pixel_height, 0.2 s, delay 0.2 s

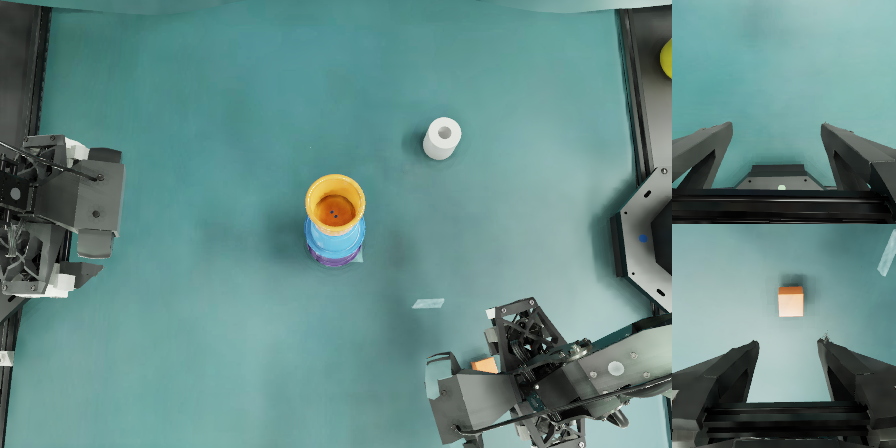R 199 690 -23, -2 100 -1, -27 1 96, 43. L -252 622 124, 25 97 -1, -2 0 -100, 65. Camera 790, 0 98 21, 100 0 0

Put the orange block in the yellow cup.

R505369080502502496501 L097233168500500500501
